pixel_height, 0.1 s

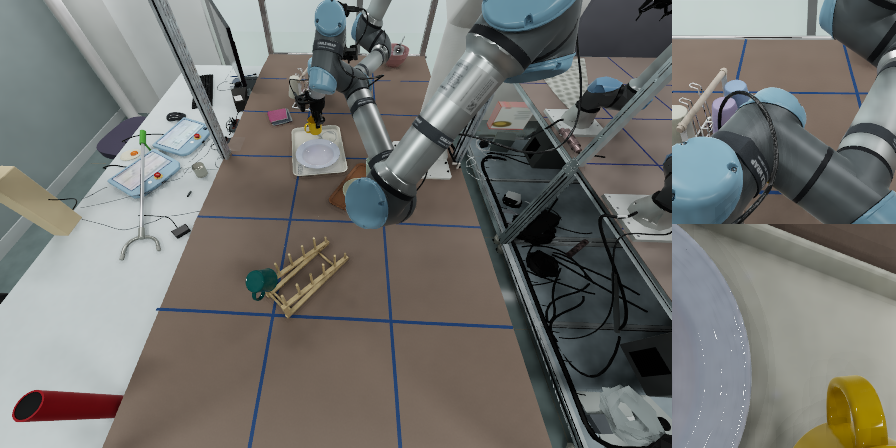R -101 817 1192, -5 99 10, -45 -11 89, 8. L -3 431 1013, 4 64 77, 100 0 -6, 88. Camera 914, -1 82 57, 100 1 0

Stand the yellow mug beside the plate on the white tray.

R318129076500500500492
